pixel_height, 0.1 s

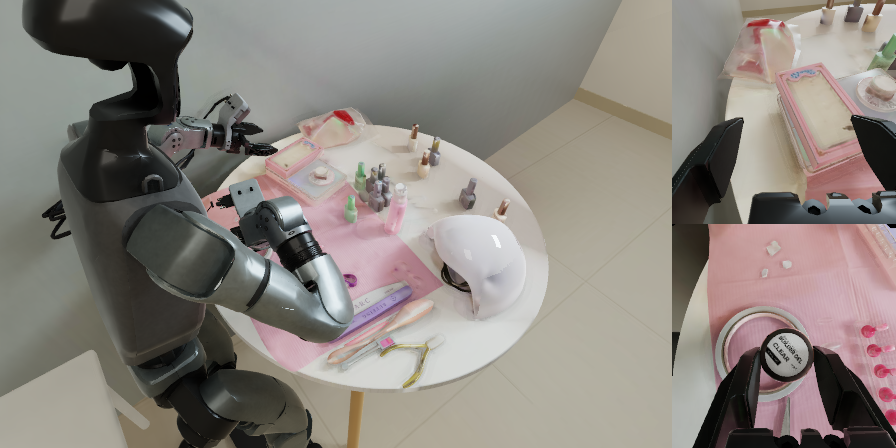R -149 573 490, -24 77 59, 92 -1 38, 36. L -157 543 745, 80 42 43, 48 -1 -88, 81. Camera 626, 0 74 67, 100 0 0

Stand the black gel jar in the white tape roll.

R249240040499496501493 L266140084500500500501
